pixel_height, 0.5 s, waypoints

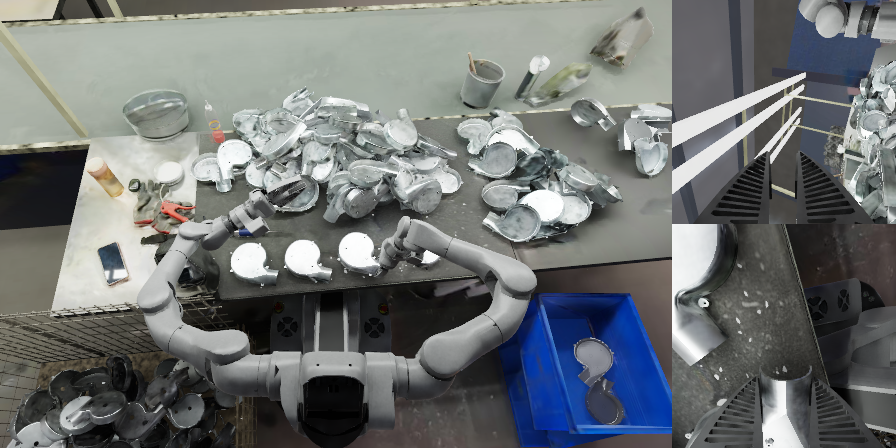R 190 1362 545, -19 98 4, -21 0 -98, 58. L -93 1039 697, 86 -33 40, 37 93 -4, 29. Camera 1402, 2 88 47, 100 -2 0

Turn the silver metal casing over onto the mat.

R378269023500499500460 L299184363500500500501
